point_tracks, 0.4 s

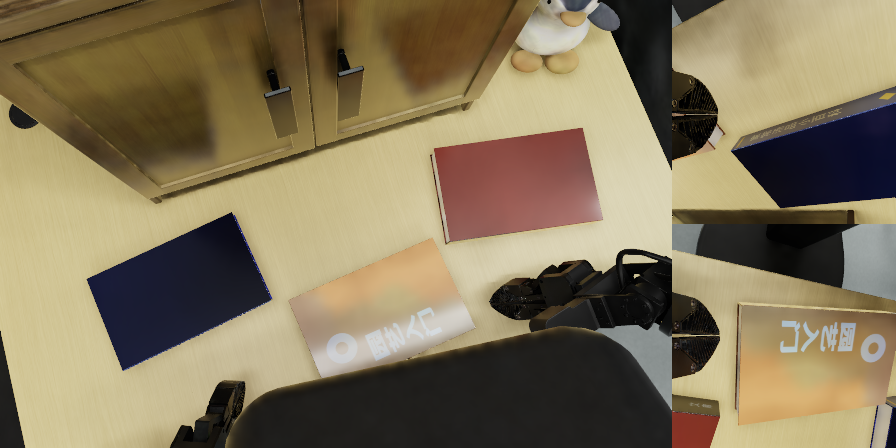R 247 115 878, -48 15 86, -39 -92 -6, 0. L -144 234 825, 14 -42 90, -7 -91 -41, 0. Camera 969, 0 -18 -98
0: (566.5, 296.9, 0.775)
1: (503.3, 306.5, 0.879)
2: (498.3, 294.3, 0.878)
10: (204.7, 455.6, 0.718)
11: (233.2, 384.2, 0.821)
12: (235.1, 395.4, 0.829)

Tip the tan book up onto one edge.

0: (566.1, 296.7, 0.775)
1: (503.0, 306.3, 0.879)
2: (498.0, 294.2, 0.878)
10: (266.1, 451.4, 0.741)
11: (291.2, 387.7, 0.848)
12: (296.3, 399.1, 0.853)
